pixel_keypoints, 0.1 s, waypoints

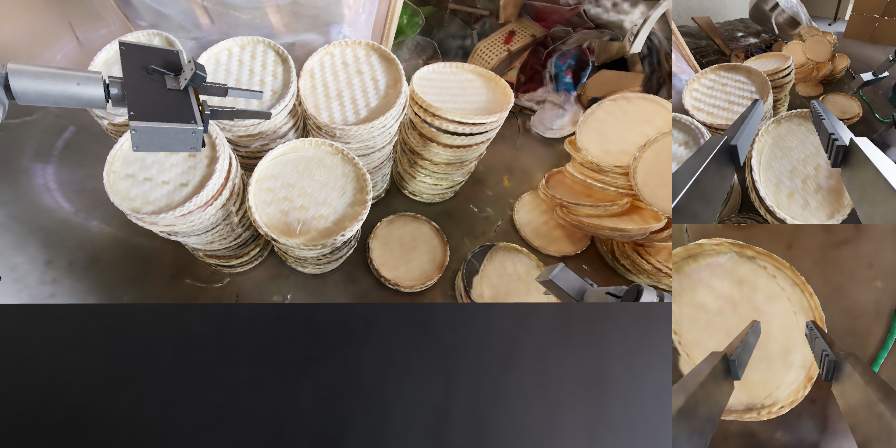R 535 183 779, 24 22 95, 67 67 -33, 38. L -119 -183 492, 84 -11 52, 37 83 -42, 38. Base. Camera 961, 0 -45 -89

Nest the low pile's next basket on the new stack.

R747634511714620508732643511 L337311500428342500418304500 B500500500
